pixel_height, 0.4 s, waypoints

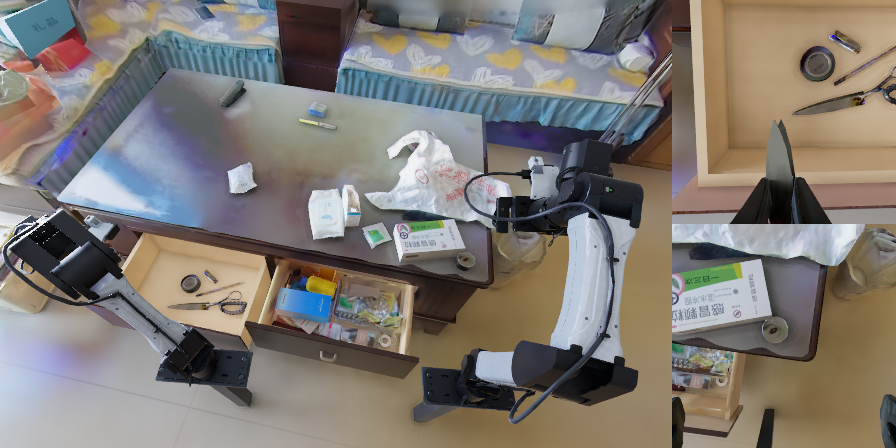R 393 588 418, 4 88 47, 100 -2 -5, 98. L -588 878 462, 10 94 32, 98 -4 -18, 13. Camera 1217, 2 82 57, 100 -3 0

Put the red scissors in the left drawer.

R520221630 L140269188507499507487
